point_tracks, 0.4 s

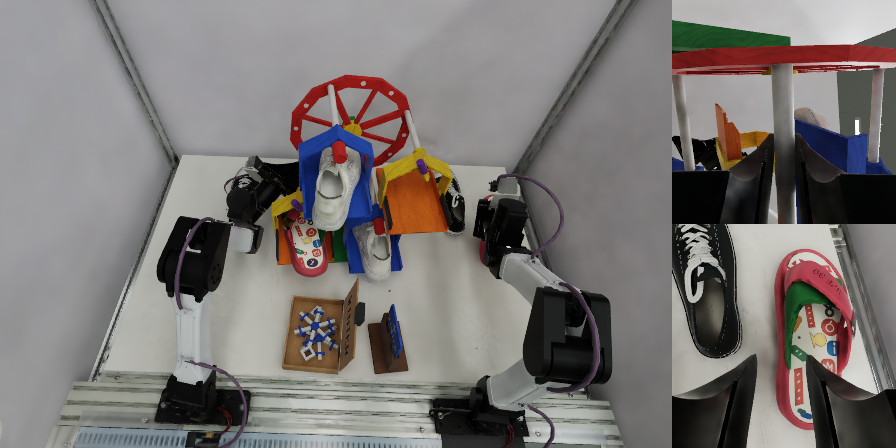R 410 -7 989, 26 -46 85, 96 9 -25, 39. L -78 -144 923, 65 -75 12, -39 -47 -79, 14. Camera 931, 3 -57 -82
0: (495.2, 244.2, 0.887)
1: (479.1, 220.2, 0.996)
2: (502.8, 222.1, 0.981)
10: (272.0, 201.7, 0.908)
11: (301.4, 161.6, 0.910)
12: (307.7, 169.6, 0.937)

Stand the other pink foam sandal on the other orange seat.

0: (495.0, 249.6, 0.904)
1: (479.4, 226.0, 1.014)
2: (503.1, 228.0, 0.998)
10: (275.4, 207.9, 0.926)
11: (306.6, 171.4, 0.939)
12: (309.9, 176.2, 0.954)
